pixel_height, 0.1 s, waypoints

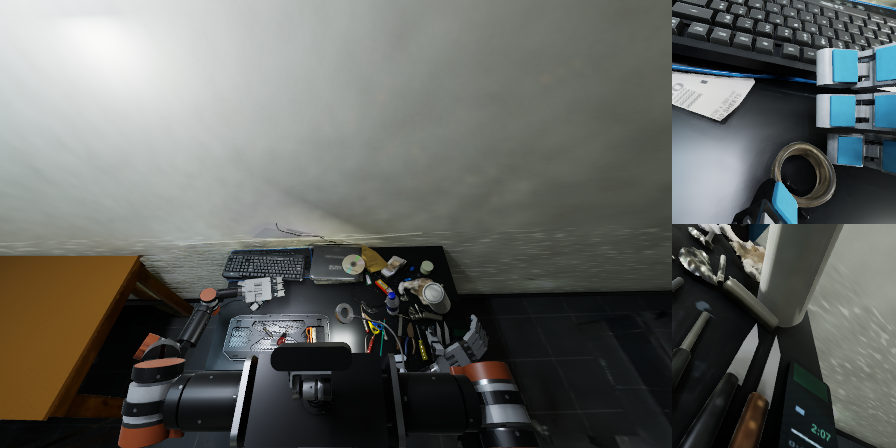R 430 1143 331, 3 64 77, -100 0 4, 141, tips -102 -34 149, -164 -200 127, -135 -219 125, -105 -236 123. L -385 1234 532, -24 87 44, 78 -10 61, 29, tips -99 65 136, -100 117 136, -65 117 125, -37 128 117. Camera 1253, -2 78 63, 100 3 0

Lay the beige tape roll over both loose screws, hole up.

R445330110500500500501t500500500m500500500r500499500 L270296019501500501499t500501500i500501500m500500500r500499499
